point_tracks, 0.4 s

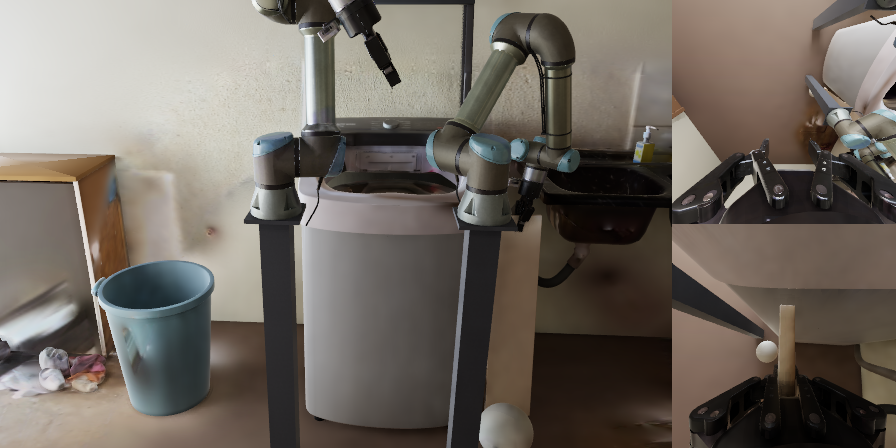R 654 10 2067, -22 95 23, 1 -23 97, 21. L 120 -299 1190, 52 81 28, 8 -36 93, 66. Camera 600, 0 -93 -36
0: (528.6, 194.7, 2.040)
1: (520.3, 228.2, 2.047)
2: (516.9, 225.5, 2.087)
10: (365.1, 26.5, 1.157)
11: (394.0, 76.6, 1.230)
12: (394.8, 82.0, 1.151)

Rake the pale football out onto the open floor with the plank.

0: (529.5, 199.4, 2.024)
1: (520.8, 232.7, 2.034)
2: (519.1, 231.7, 2.054)
10: (365.1, 26.6, 1.157)
11: (394.1, 76.6, 1.230)
12: (394.8, 82.1, 1.151)
